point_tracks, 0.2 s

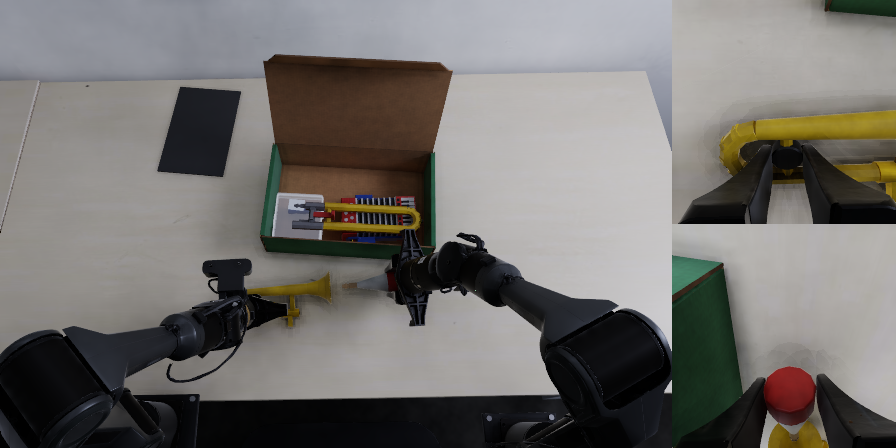R 105 105 899, -36 22 91, 7 98 -21, 36. L -165 153 902, -1 6 100, 100 -5 1, 22. Camera 911, -1 -39 -92
0: (428.1, 273.2, 0.790)
1: (392.0, 266.5, 0.905)
2: (395.0, 296.9, 0.893)
10: (233.0, 315.0, 0.782)
11: (257.6, 306.5, 0.902)
12: (234.9, 307.7, 0.901)

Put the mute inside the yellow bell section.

0: (422.7, 272.8, 0.790)
1: (388.2, 276.2, 0.901)
2: (389.2, 287.1, 0.897)
10: (233.2, 314.9, 0.782)
11: (251.8, 306.7, 0.902)
12: (240.9, 307.3, 0.902)
